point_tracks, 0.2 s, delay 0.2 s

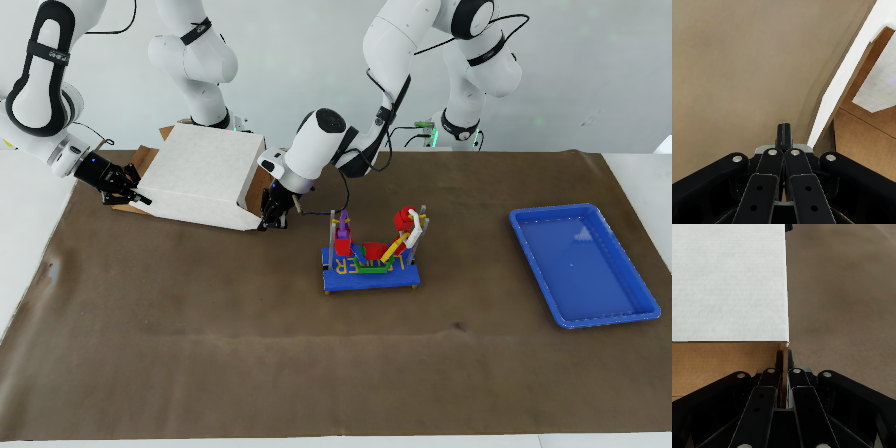R -483 -61 1014, 73 51 44, -19 78 -59, 4. L -184 8 998, -51 63 58, -35 -77 54, 0. Camera 876, 2 -58 -82
0: (100.1, 173.2, 0.960)
1: (149.1, 196.5, 1.021)
2: (144.7, 203.5, 1.006)
10: (283.6, 194.9, 0.929)
11: (261.9, 224.1, 1.004)
12: (263.9, 230.2, 0.993)

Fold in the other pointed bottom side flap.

0: (100.2, 173.1, 0.960)
1: (148.8, 197.0, 1.019)
2: (145.1, 202.9, 1.008)
10: (286.0, 184.2, 0.952)
11: (262.0, 210.2, 1.028)
12: (262.9, 216.3, 1.017)
